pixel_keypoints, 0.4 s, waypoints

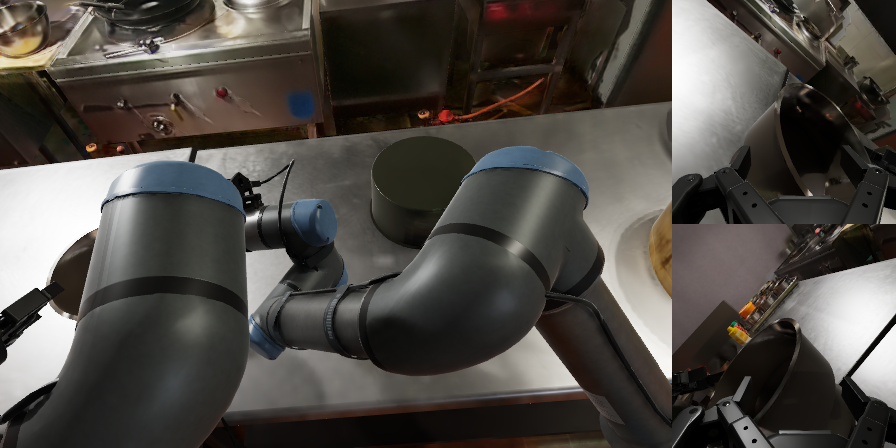R -303 28 807, -91 10 41, 40 -15 91, 88. L -495 130 735, 21 -41 89, 70 -58 -43, 88. Camera 827, -10 -62 -78

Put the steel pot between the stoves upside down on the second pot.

R386517504315533505357518504 L157687517230590508207634513
